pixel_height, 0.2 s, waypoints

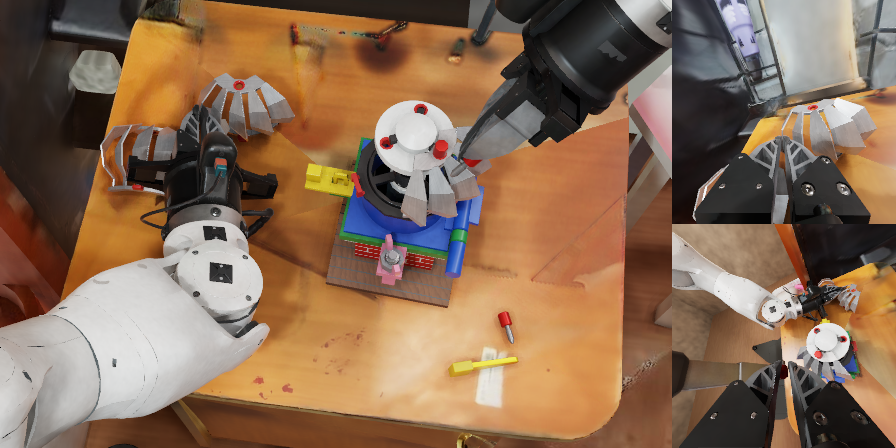R 110 631 327, -60 75 -27, 19 47 86, 11. L -145 873 490, -11 31 95, 95 32 1, 1. Camera 924, 0 92 39, 100 0 0

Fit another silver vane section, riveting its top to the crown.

R482150293500500500489 L199119051500500500499
